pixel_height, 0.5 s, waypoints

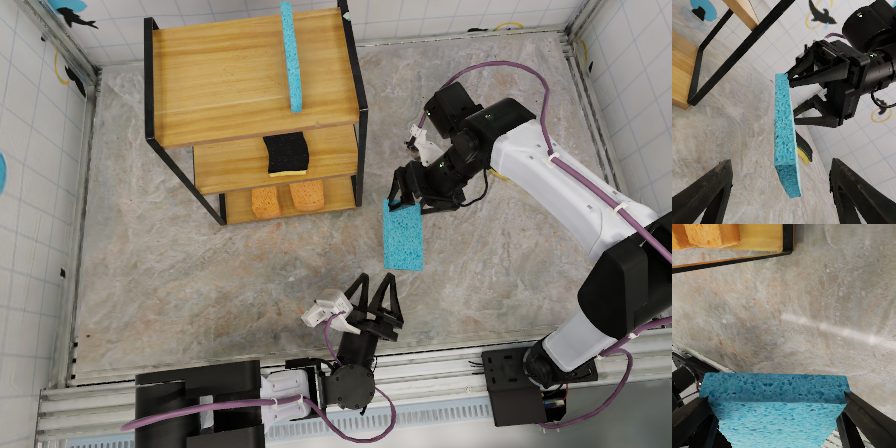R 114 725 272, -49 85 -20, 85 52 9, 67. L 59 720 141, 30 3 95, 63 -76 -17, 60. Camera 873, -1 95 32, 100 1 0

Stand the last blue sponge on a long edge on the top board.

R397207169500502510489 L381282152499499500499
